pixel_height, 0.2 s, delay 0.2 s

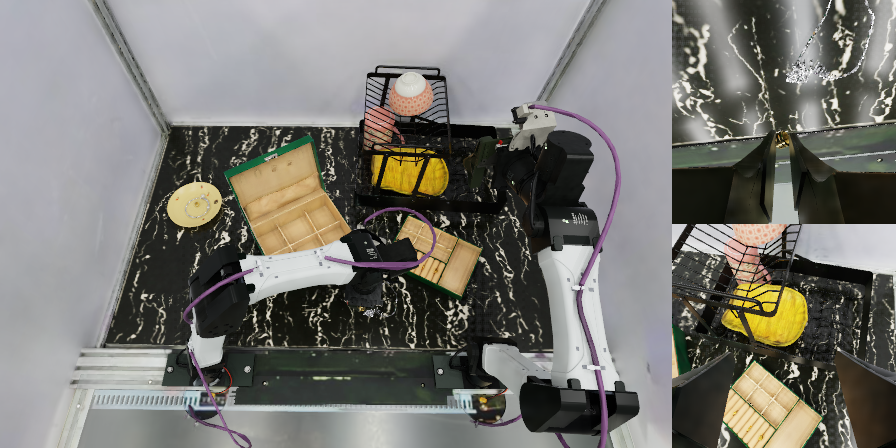R 291 604 498, -19 31 93, 98 3 19, 84. L 49 865 294, 5 98 19, 99 -2 -15, 11. Camera 951, -1 86 50, 100 1 0

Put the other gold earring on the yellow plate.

R489159347500500500500 L333294104500497504489
